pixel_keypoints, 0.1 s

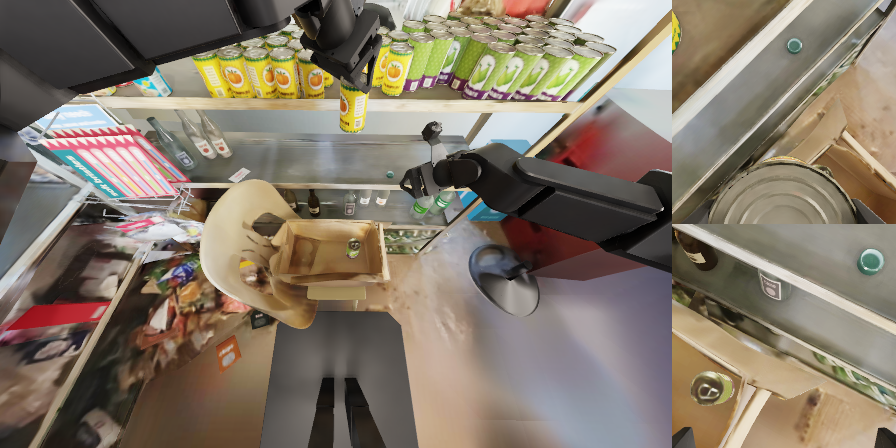R 203 -112 484, -28 -7 96, 89 -38 23, 71. L 35 -255 334, 40 7 91, 69 63 -35, 51. Base. Camera 246, 1 -49 -87

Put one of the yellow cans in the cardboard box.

R632409462571437465601417473 L489203553524310556514301513 B500500500
